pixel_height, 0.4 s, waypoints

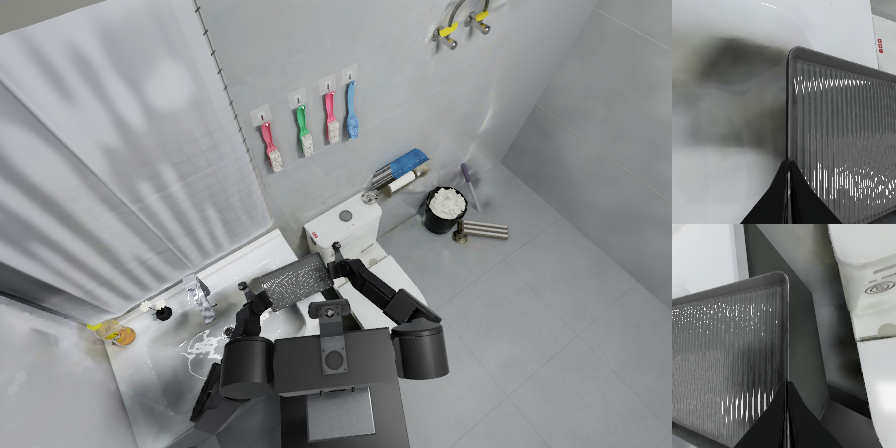R -55 1343 535, -55 79 26, 81 44 38, 2. L -301 1343 421, 16 78 60, 80 -46 39, 2. Camera 1383, -2 87 49, 100 2 0

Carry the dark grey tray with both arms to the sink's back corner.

R312258045501491501498 L251289045501491501498
